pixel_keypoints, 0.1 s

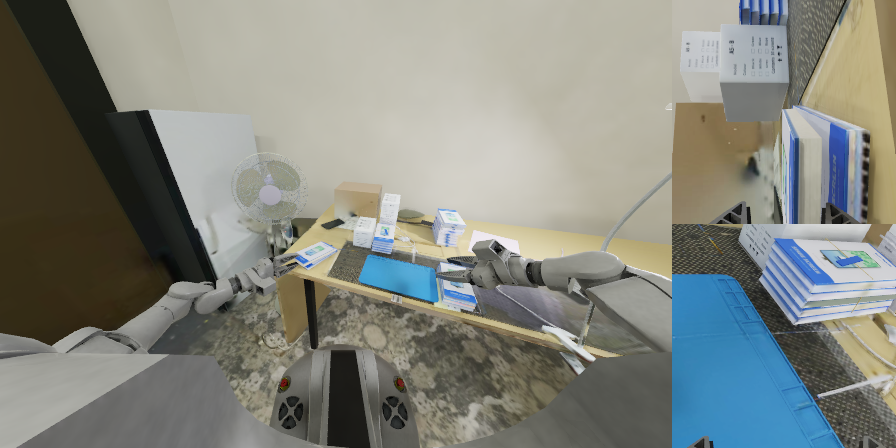R 392 156 672, -34 17 93, 73 -58 37, 69. L -175 155 817, 68 -22 70, -9 92 38, 34. Base. Camera 565, 0 -89 -46

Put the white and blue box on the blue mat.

R644568500601580497616552503 L435570501460559498460547503 B500500500
